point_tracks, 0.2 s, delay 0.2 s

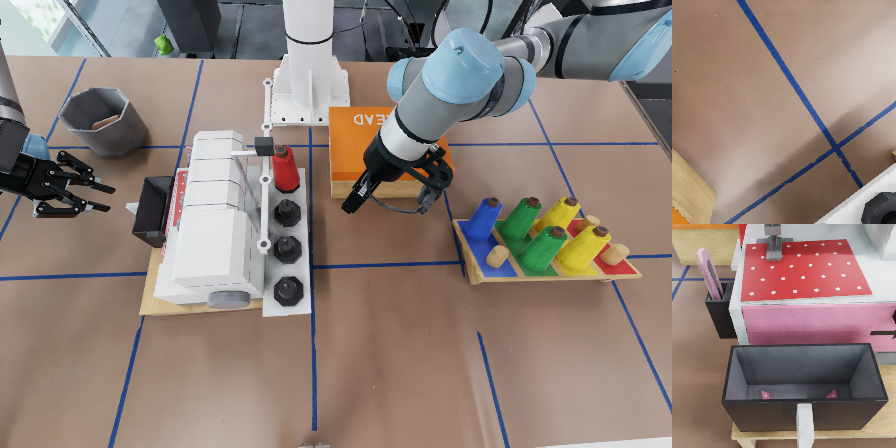R -485 -53 586, 59 28 75, 8 91 -41, 42. L 39 -54 567, -35 41 85, -50 69 -53, 71. Camera 705, 5 -42 -91
0: (23.3, 174.9, 0.495)
1: (109.1, 186.1, 0.598)
2: (101.6, 211.8, 0.573)
10: (384.1, 162.4, 0.466)
11: (344.3, 212.1, 0.543)
12: (364.8, 183.8, 0.592)

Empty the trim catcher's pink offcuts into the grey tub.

0: (22.3, 176.8, 0.493)
1: (108.8, 187.5, 0.595)
2: (101.4, 213.1, 0.570)
10: (404.5, 82.2, 0.513)
11: (368.4, 132.4, 0.609)
12: (398.0, 125.4, 0.633)
